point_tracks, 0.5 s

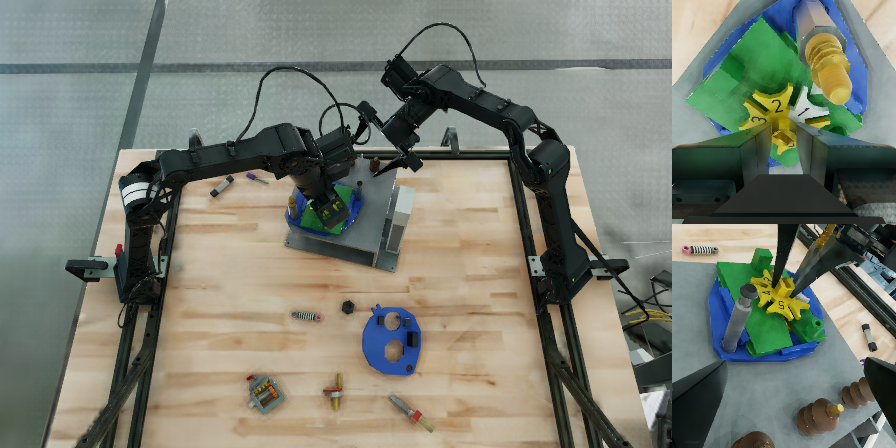R 63 -141 1011, -71 65 26, -69 -72 -10, 79. L -28 -53 1004, 23 31 92, -52 -76 39, 17. Camera 1023, -1 -43 -90
0: (405.5, 121.0, 0.980)
1: (379.9, 176.1, 1.016)
2: (349.0, 143.2, 1.006)
10: (307.5, 177.8, 0.893)
11: (319.0, 193.5, 1.011)
12: (327.8, 206.2, 0.996)

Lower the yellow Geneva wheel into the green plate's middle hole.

0: (405.5, 121.0, 0.980)
1: (379.9, 176.2, 1.016)
2: (348.9, 143.2, 1.006)
10: (307.9, 180.3, 0.901)
11: (321.1, 198.4, 1.015)
12: (325.8, 205.2, 1.008)
